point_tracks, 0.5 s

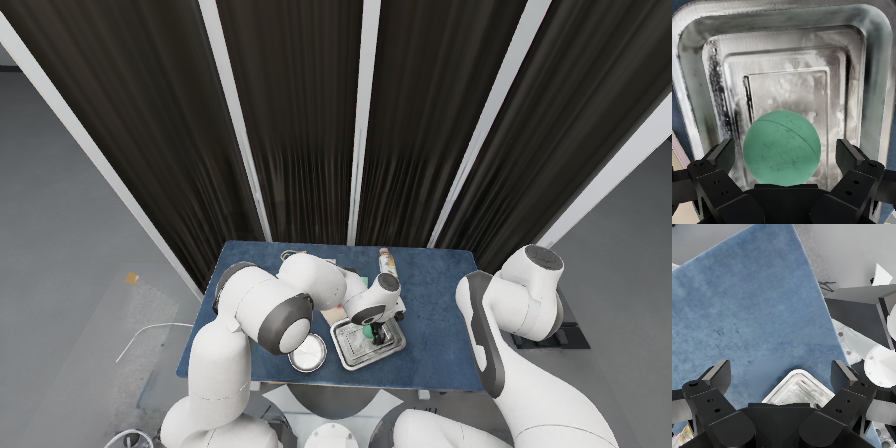R 404 271 828, -1 63 77, -47 68 -56, 85. L 129 398 1098, -8 70 71, 29 70 -65, 85. Camera 1133, 1 -64 -77
0: (497.5, 301.9, 0.735)
1: (482.4, 304.4, 0.858)
2: (475.2, 336.7, 0.799)
10: (376.2, 315.3, 1.012)
11: (375.9, 344.0, 1.064)
12: (365.5, 317.8, 1.132)

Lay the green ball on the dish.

0: (497.6, 301.8, 0.735)
1: (482.5, 304.4, 0.858)
2: (475.3, 336.6, 0.799)
10: (377.1, 314.7, 1.015)
11: (373.9, 337.4, 1.081)
12: (367.9, 322.3, 1.120)
